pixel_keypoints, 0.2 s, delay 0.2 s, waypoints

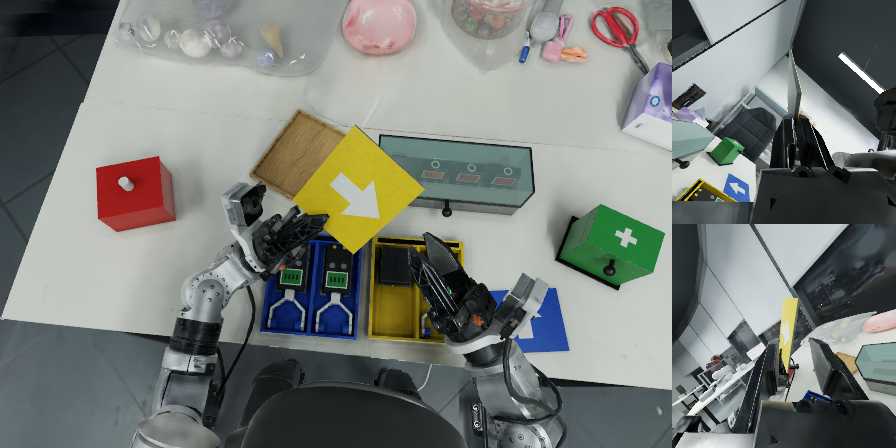R 93 27 467, -53 -84 -4, 57 -39 72, 31. L -16 -6 511, 73 -39 -57, -36 49 -79, 3. Camera 692, 0 -35 -94

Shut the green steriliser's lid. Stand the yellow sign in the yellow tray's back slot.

R631675494561554479580519493 L431528492493486484499474476
